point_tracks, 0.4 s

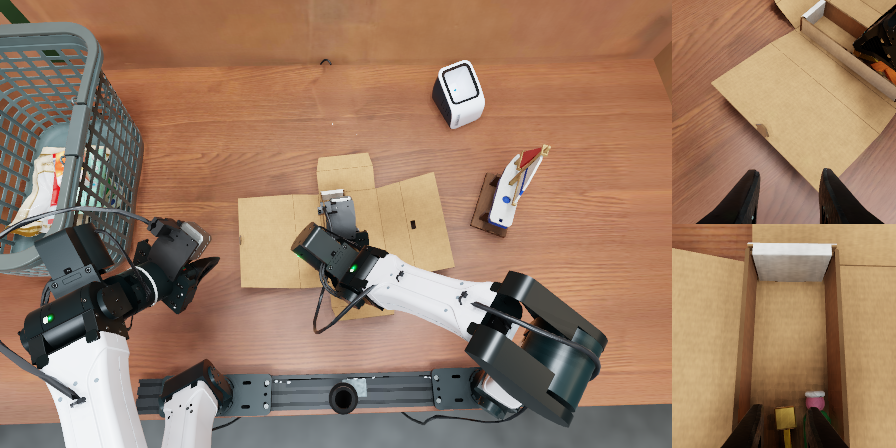R 3 22 786, -9 -33 94, 99 -12 5, 20. L -211 54 619, 44 -29 85, 78 59 -20, 27. Camera 793, 0 -33 -95
0: (343.6, 258.9, 0.673)
1: (327.5, 236.0, 0.785)
2: (346.9, 233.5, 0.787)
10: (139.7, 290.4, 0.517)
11: (215.4, 266.7, 0.614)
12: (194.4, 248.7, 0.624)

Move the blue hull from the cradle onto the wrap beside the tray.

0: (348.1, 252.6, 0.628)
1: (330.8, 228.9, 0.740)
2: (351.8, 226.6, 0.742)
10: (139.7, 290.3, 0.517)
11: (215.6, 266.8, 0.614)
12: (194.3, 248.6, 0.624)
